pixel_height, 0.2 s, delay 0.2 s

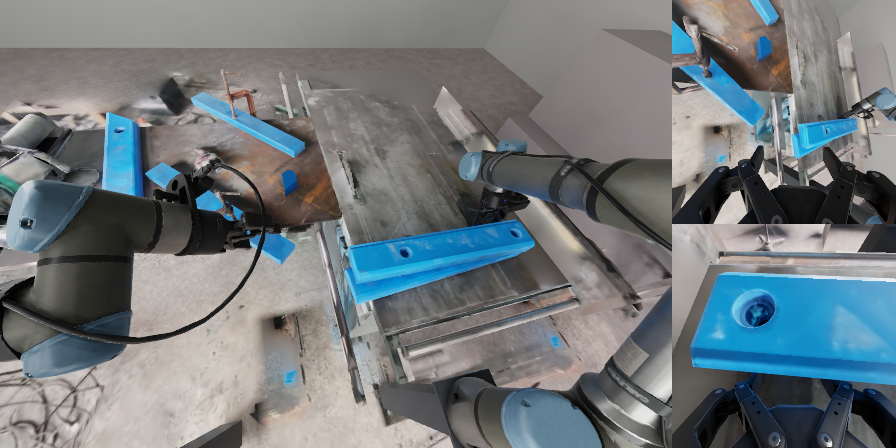R 605 692 447, 14 89 -43, -95 0 -30, 88. L -113 456 254, 55 74 39, 78 -62 8, 88. Camera 705, 8 84 54, 100 -9 0

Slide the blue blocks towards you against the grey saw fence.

R486236013500504500500 L270237243500500498500
